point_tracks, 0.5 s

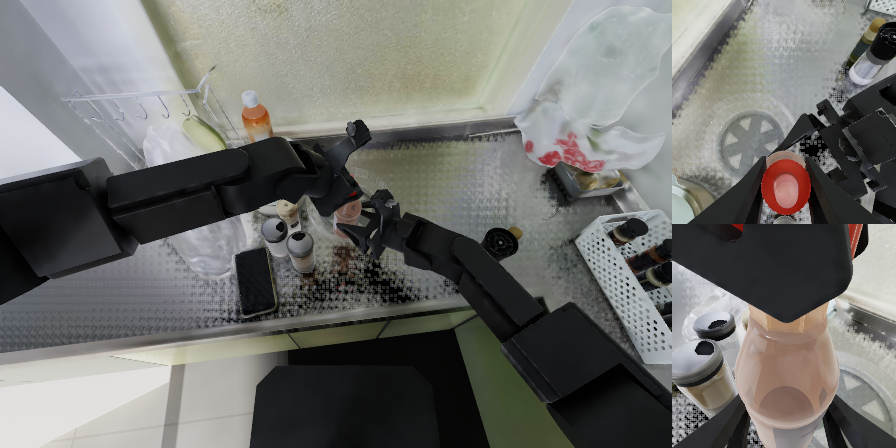R 26 -14 608, -81 -31 50, 54 -73 42, 51. L 29 -63 528, 61 6 79, 48 76 -43, 29. Base. Camera 639, 0 -49 -87
0: (402.9, 237.1, 0.549)
1: (339.4, 230.1, 0.594)
2: (357.6, 205.2, 0.623)
10: (305.8, 175.5, 0.434)
11: (359.8, 198.5, 0.518)
12: (345.6, 178.7, 0.539)
base: (0.000, 0.000, 0.000)

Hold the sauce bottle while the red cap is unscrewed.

0: (402.6, 236.8, 0.547)
1: (344.1, 222.3, 0.599)
2: (351.6, 211.8, 0.611)
10: (304.7, 169.1, 0.420)
11: (356.2, 187.0, 0.510)
12: (350.3, 178.8, 0.519)
base: (0.000, 0.000, -0.001)
